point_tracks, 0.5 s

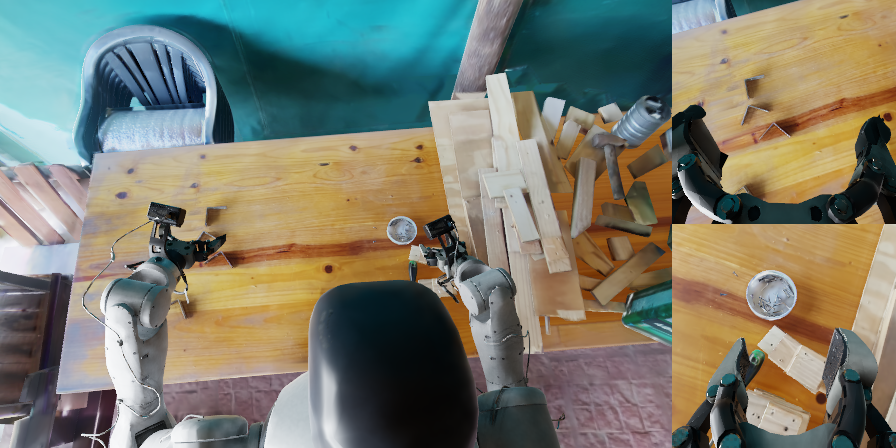R 262 47 1107, -28 -41 87, 91 -40 11, 70. L -322 17 964, 18 -53 83, 98 18 -10, 120. Camera 1180, -2 -38 -92
0: (457.4, 263.5, 1.003)
1: (418.6, 248.3, 1.103)
2: (448.2, 234.8, 1.112)
10: (171.8, 262.2, 0.864)
11: (226.7, 236.7, 0.956)
12: (170.1, 225.9, 0.971)

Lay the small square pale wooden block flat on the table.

0: (465.7, 264.2, 0.999)
1: (426.3, 262.1, 1.103)
2: (448.9, 240.7, 1.114)
